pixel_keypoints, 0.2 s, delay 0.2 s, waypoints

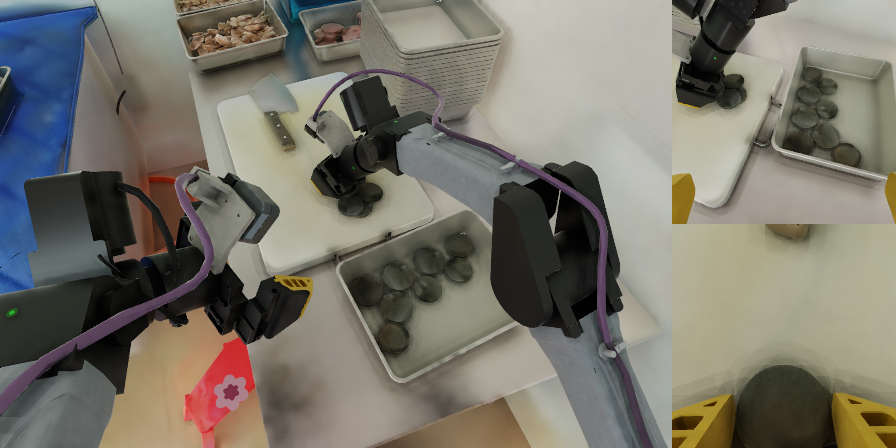R -10 -95 753, -47 10 88, 66 -62 42, 45. L -66 32 439, 69 -18 71, 64 61 -47, 93. Camera 593, -1 -58 -81

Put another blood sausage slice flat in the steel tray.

R530379462483421468505393466 L331591501470598499411498501
